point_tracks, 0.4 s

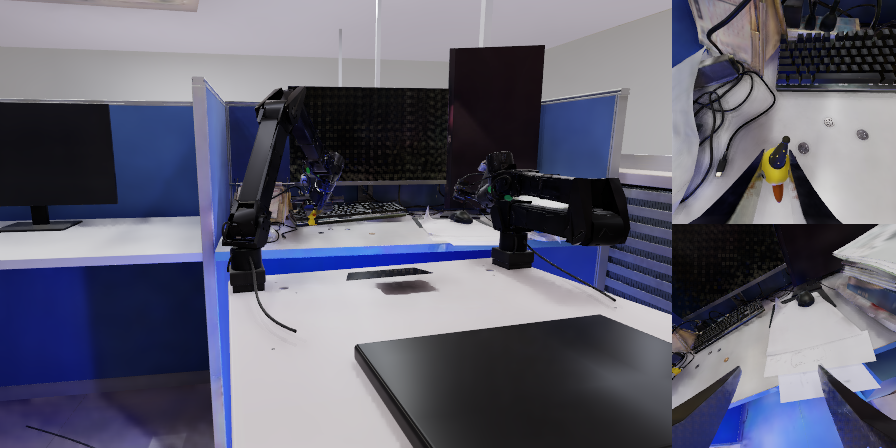R 392 -57 1217, -7 14 99, 93 36 1, 86. L -77 -34 1368, -31 53 79, 92 -4 38, 26. Camera 293, 0 -98 -19
0: (492.6, 195.3, 1.098)
1: (457.1, 197.1, 1.216)
2: (491.7, 210.5, 1.218)
10: (322.3, 191.4, 1.272)
11: (318.5, 213.2, 1.377)
12: (304.8, 213.6, 1.359)

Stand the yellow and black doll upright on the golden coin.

10: (335.7, 188.5, 1.267)
11: (333.1, 210.1, 1.371)
12: (326.9, 210.2, 1.367)
